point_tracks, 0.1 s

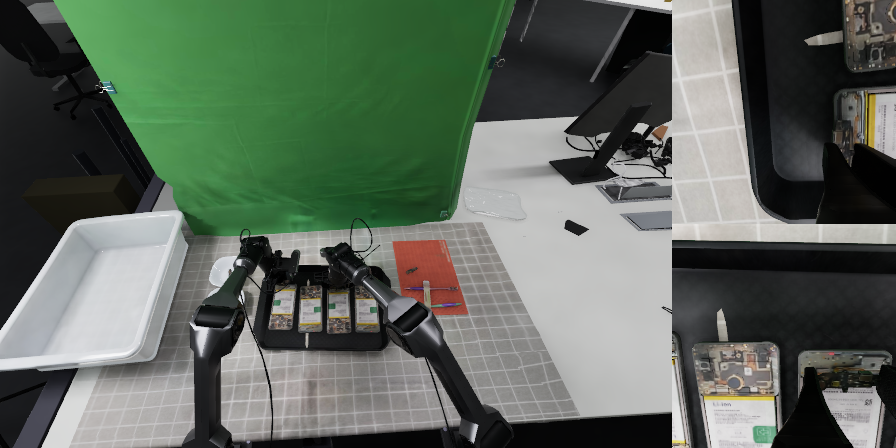R 3 202 1026, -3 54 84, 100 1 4, 46. L -180 191 1053, 20 59 78, -9 81 -58, 14. Camera 943, -3 -66 -75
0: (338.4, 270.5, 0.925)
1: (326.7, 285.7, 1.025)
2: (347.0, 285.7, 1.028)
10: (269.3, 263.5, 0.959)
11: (281.6, 285.6, 1.043)
12: (283.5, 276.3, 1.063)

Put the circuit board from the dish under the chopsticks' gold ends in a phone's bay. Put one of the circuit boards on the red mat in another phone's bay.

0: (338.7, 270.3, 0.931)
1: (327.7, 284.8, 1.032)
2: (346.8, 284.9, 1.034)
10: (270.9, 264.0, 0.960)
11: (283.0, 286.2, 1.043)
12: (284.8, 278.0, 1.062)
